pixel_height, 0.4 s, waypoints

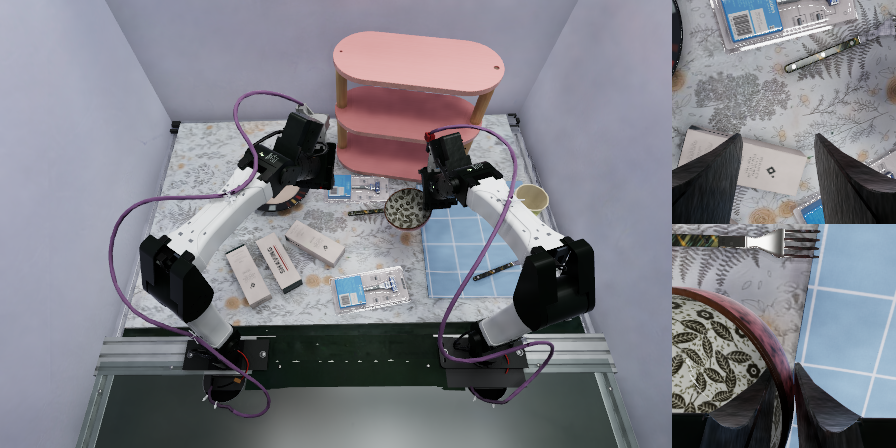R 210 810 523, -14 85 51, 99 8 12, 10. L -48 721 539, 32 72 62, 94 -19 -28, 43. Camera 943, -2 87 50, 100 2 0

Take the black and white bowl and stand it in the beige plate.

R372195133506505509490 L320183210497498504501
